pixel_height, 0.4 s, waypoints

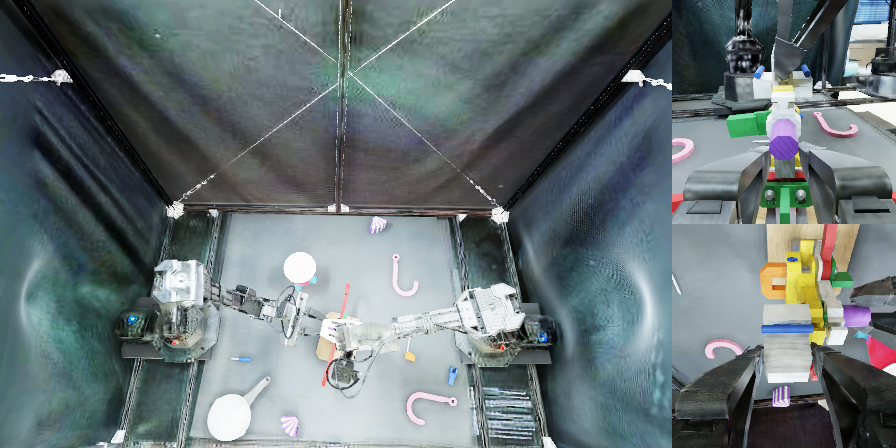R 63 1048 192, 9 97 23, -97 3 25, 34. L -4 1106 208, 97 1 -24, -24 0 -97, 19. Camera 1240, 1 90 44, 100 -1 0

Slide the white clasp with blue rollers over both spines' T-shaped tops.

R352329198500500501466 L330326134500499500487
